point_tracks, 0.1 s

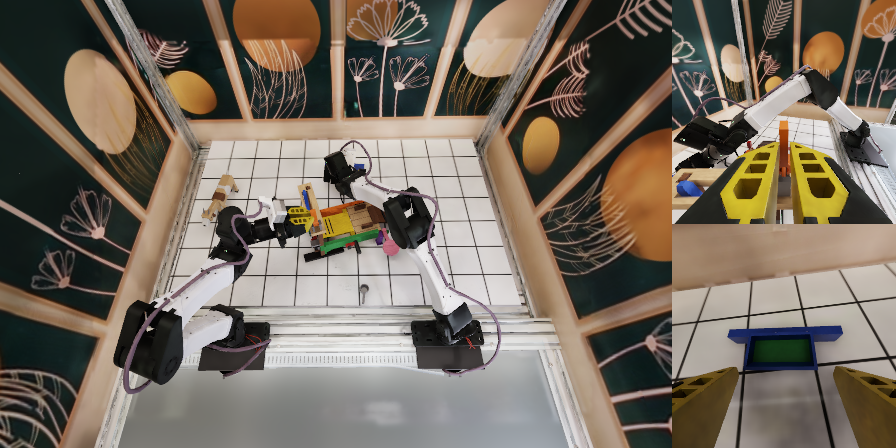R 32 -191 1160, 4 -35 93, 99 10 0, 92. L -68 -18 792, 96 -27 9, 28 83 -48, 7. Camera 951, -1 -51 -86
0: (344.2, 179.7, 1.048)
1: (329.6, 171.1, 1.160)
2: (359.7, 174.1, 1.160)
10: (262.6, 230.0, 0.781)
11: (310.3, 221.4, 0.785)
12: (307.8, 212.8, 0.798)

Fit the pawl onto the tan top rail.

0: (343.8, 180.0, 1.047)
1: (329.0, 171.3, 1.159)
2: (359.4, 174.3, 1.159)
10: (263.6, 231.2, 0.788)
11: (310.5, 221.6, 0.794)
12: (308.7, 215.2, 0.803)
